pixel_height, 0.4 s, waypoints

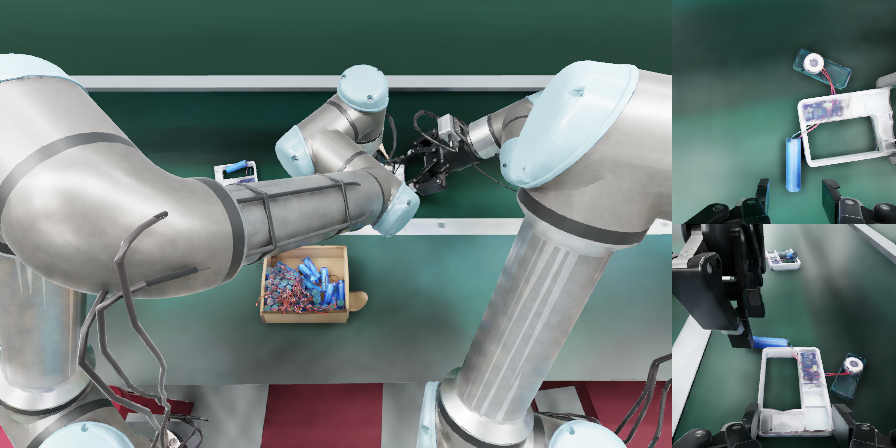R 146 857 573, -74 67 1, 4 3 100, 63. L 46 838 529, 1 100 6, 98 0 -18, 47. Camera 869, 0 88 47, 100 0 0

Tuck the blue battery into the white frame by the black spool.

R403175012500500500487 L356192012500500500483
